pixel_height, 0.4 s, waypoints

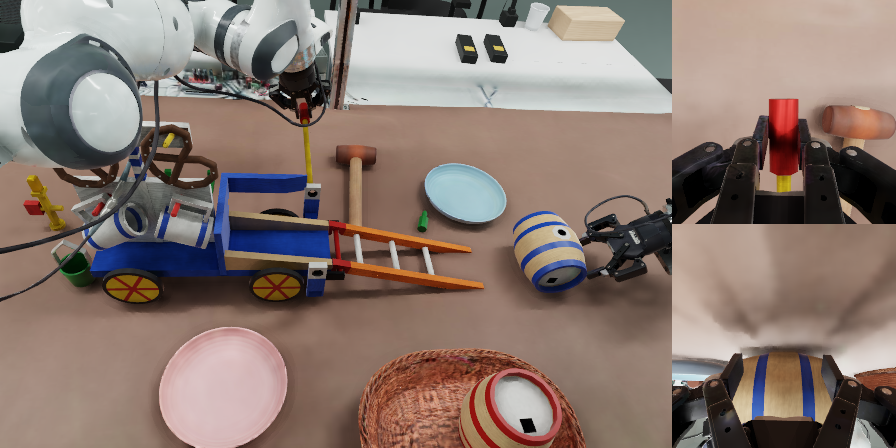R 602 713 572, -74 67 -4, 6 0 -100, 74. L -11 605 869, 13 94 32, 98 -17 9, 22. Camera 745, 8 75 66, 99 -10 0

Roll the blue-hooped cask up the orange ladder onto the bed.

R580261032500500501499 L309108145500503497478
